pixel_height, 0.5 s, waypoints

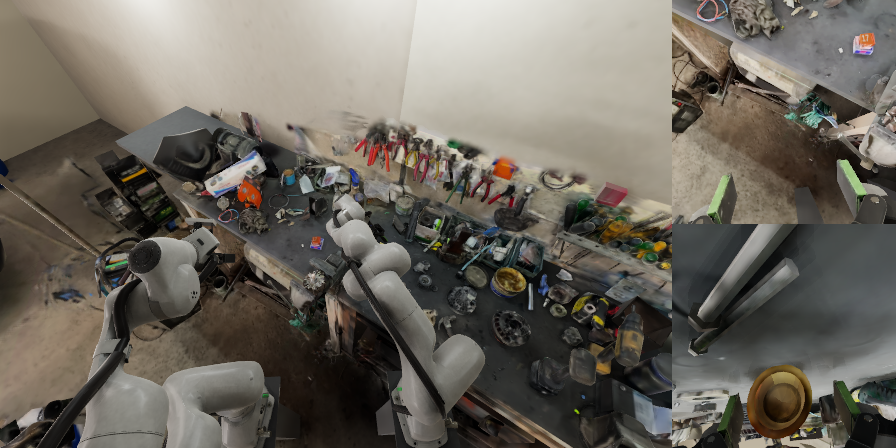R 210 1129 758, 62 71 -33, 46 0 89, 82. L -406 753 465, -2 86 50, 100 1 3, 88. Camera 1152, -2 78 63, 100 2 0

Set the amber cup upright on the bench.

R382248024500500500431
